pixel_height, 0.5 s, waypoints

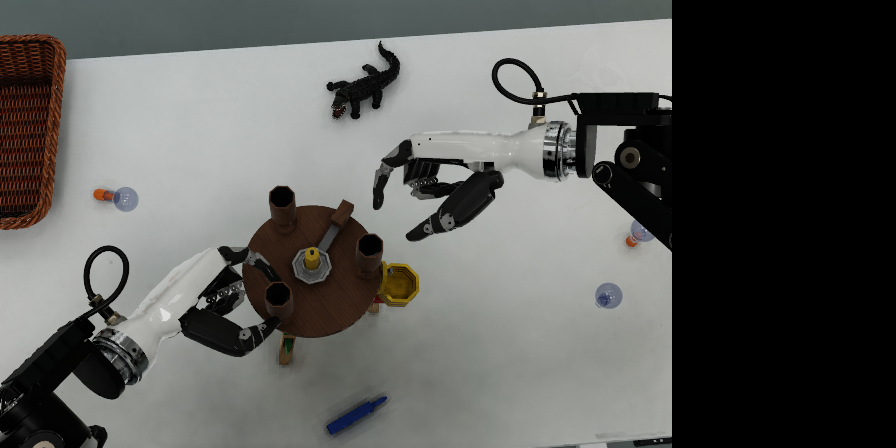R 60 695 285, -73 13 -67, -67 4 74, 39, tips -66 115 169, -74 176 184, -68 118 134, -87 121 123, -107 124 112. L -62 738 214, 95 32 0, -3 10 99, 37, tips 29 112 189, 31 184 200, 38 127 148, 59 132 142, 80 136 135. Camera 931, 0 93 38, 100 0 0

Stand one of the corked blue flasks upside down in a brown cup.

R397221236500500500505t500501500i500500500 L246292210502502504507m500500500l500500500
